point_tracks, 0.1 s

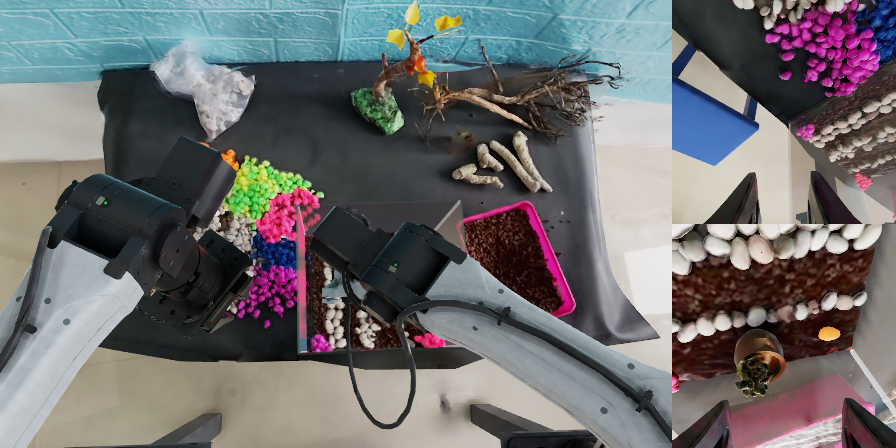R 108 71 643, 24 5 97, 0 -100 5, 55. L -126 96 570, 20 42 89, 59 -77 23, 26. Camera 729, 1 -24 -97
0: (406.3, 282.4, 0.527)
1: (415.4, 303.8, 0.642)
2: (414.9, 248.2, 0.645)
10: (183.2, 270.2, 0.464)
11: (243.7, 288.0, 0.576)
12: (219.2, 318.8, 0.565)

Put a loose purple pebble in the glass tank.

0: (425.5, 288.1, 0.468)
1: (430.4, 309.8, 0.583)
2: (430.6, 248.1, 0.586)
10: (191.5, 274.4, 0.479)
11: (249.5, 289.3, 0.591)
12: (226.6, 318.9, 0.582)
